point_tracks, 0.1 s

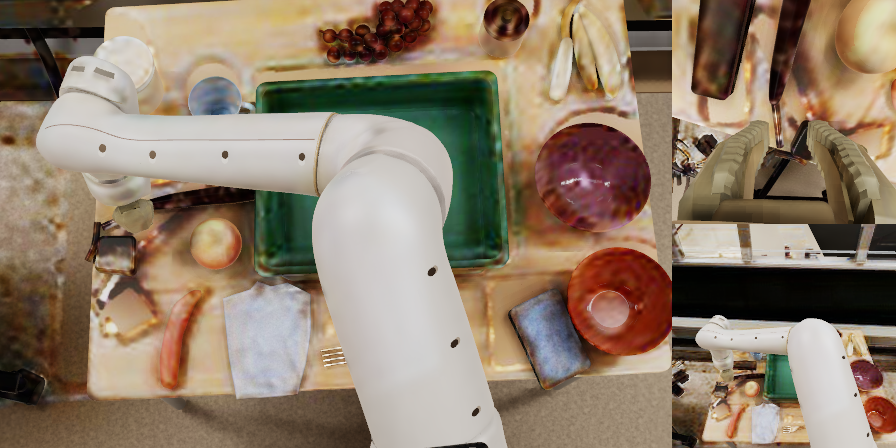R -265 -29 1317, 1 27 96, 37 89 -26, 41. Camera 1323, 0 -28 -96
0: (118.2, 173.5, 1.201)
1: (130.7, 182.4, 1.324)
2: (145.3, 223.0, 1.309)

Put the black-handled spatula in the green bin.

0: (118.6, 174.2, 1.207)
1: (131.1, 183.8, 1.331)
2: (145.4, 224.0, 1.314)
